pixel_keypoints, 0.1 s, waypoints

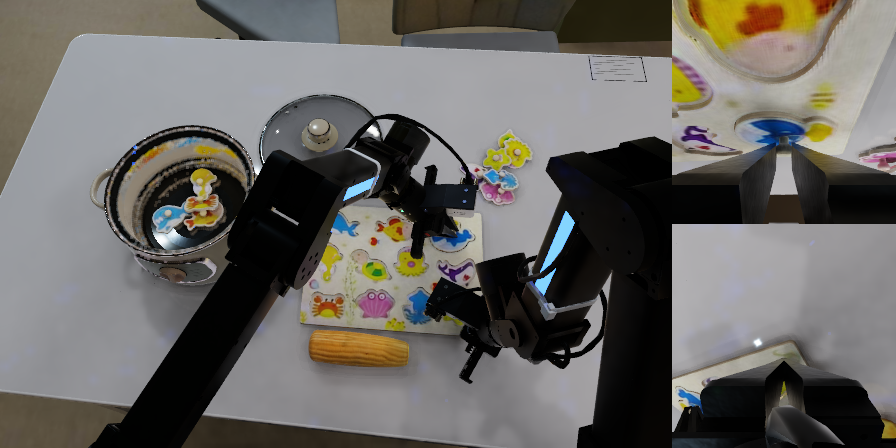R 220 159 836, -4 18 98, -53 83 -18, 0. L 196 13 913, 70 46 54, 24 -87 44, 11. Camera 850, -6 -46 -89

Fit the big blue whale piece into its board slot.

R669663500646658499640675498 L568467508611512507609526512
